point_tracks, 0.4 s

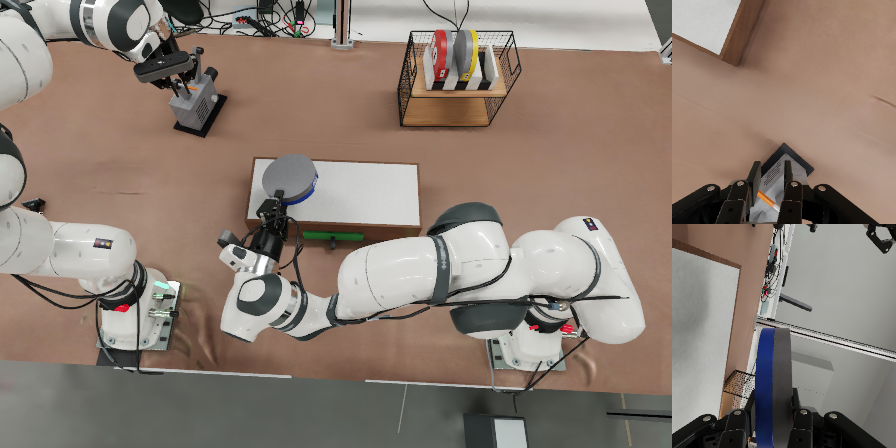R -134 -64 992, 20 -86 46, -23 -50 -83, 33. L -402 -349 1042, -1 40 91, -92 36 -17, 26. Camera 1116, 1 -40 -92
0: (268.3, 241.1, 0.936)
1: (285.5, 204.1, 1.014)
2: (278.1, 192.3, 0.970)
10: (163.6, 53.2, 0.932)
11: (172.6, 92.5, 1.038)
12: (190.0, 87.2, 1.046)

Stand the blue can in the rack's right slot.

0: (280.3, 217.1, 0.928)
1: (298.5, 182.5, 1.002)
2: (296.3, 176.9, 0.987)
10: (163.6, 53.2, 0.932)
11: (172.7, 92.5, 1.038)
12: (189.9, 87.2, 1.046)
